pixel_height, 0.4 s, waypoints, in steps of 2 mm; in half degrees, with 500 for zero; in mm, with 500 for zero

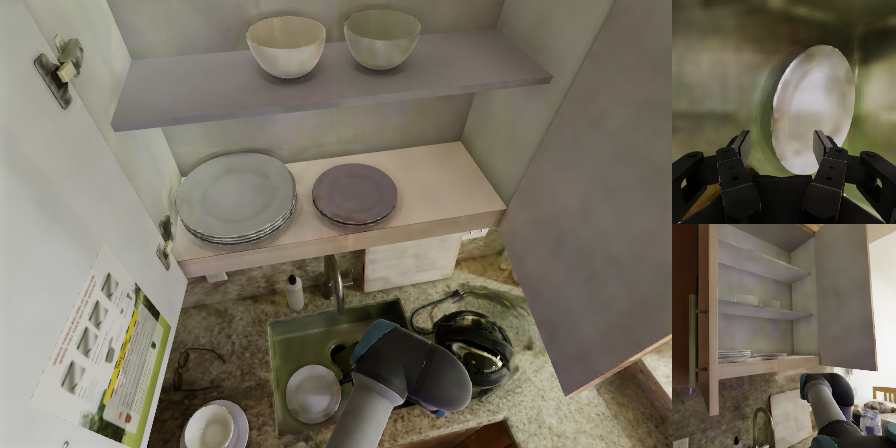R 52 1380 421, -64 76 -12, -75 -65 -13, 56. Camera 1455, 0 76 65, 100 0 0

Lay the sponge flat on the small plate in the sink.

R351381043501500500506
